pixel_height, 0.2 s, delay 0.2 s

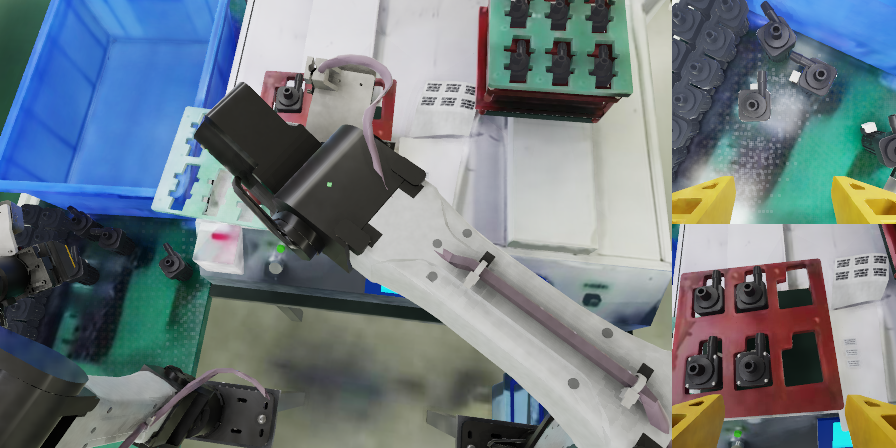R -23 471 256, 10 73 68, 98 4 -19, 61. L -481 666 177, -13 91 40, 94 -1 33, 48. Camera 880, -5 94 33, 100 6 0

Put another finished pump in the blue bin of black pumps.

R281144400504496496501 L032266179502497503501
